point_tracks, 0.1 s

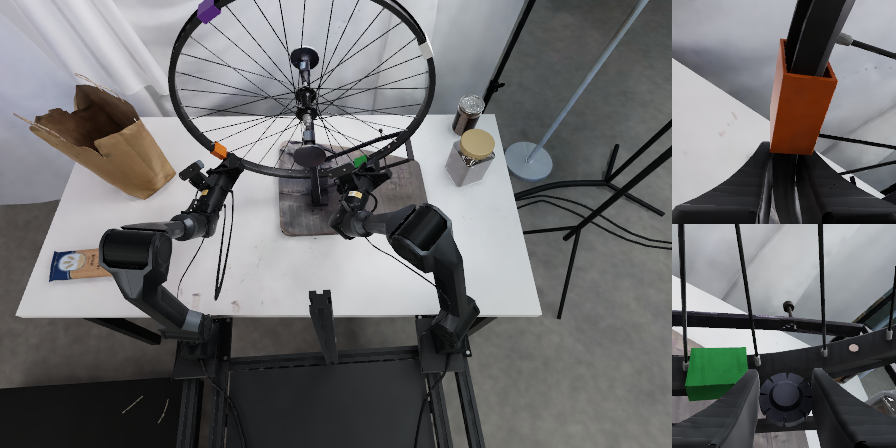R 92 -160 1031, 31 -72 62, 76 -19 -62, 28. L -281 -171 1019, 16 -78 61, 76 -30 -58, 13. Camera 1021, -2 -46 -89
0: (357.5, 194.8, 0.957)
1: (362.8, 167.4, 1.046)
2: (377.4, 162.2, 1.016)
10: (214.9, 192.7, 0.947)
11: (234.6, 157.5, 1.010)
12: (227.2, 162.4, 1.029)

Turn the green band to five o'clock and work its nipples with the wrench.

0: (357.6, 194.9, 0.957)
1: (367.0, 165.9, 1.037)
2: (373.1, 163.8, 1.025)
10: (219.3, 194.2, 0.955)
11: (238.3, 158.8, 1.017)
12: (232.2, 163.0, 1.034)
